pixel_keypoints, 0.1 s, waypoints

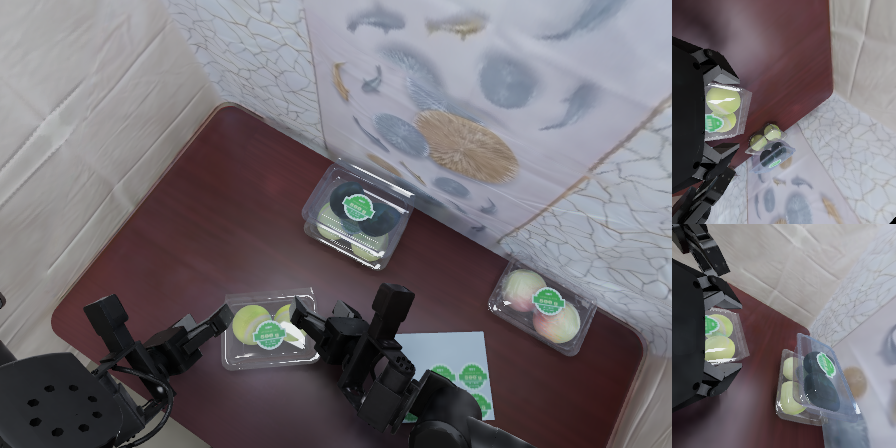R -34 134 838, -50 -45 74, 77 16 62, 83. L -205 149 832, 45 -44 78, 76 -27 -59, 90. Camera 980, 0 -34 -94

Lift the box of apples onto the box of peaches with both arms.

R515690519452620516502626518 L331706522401628522362643517
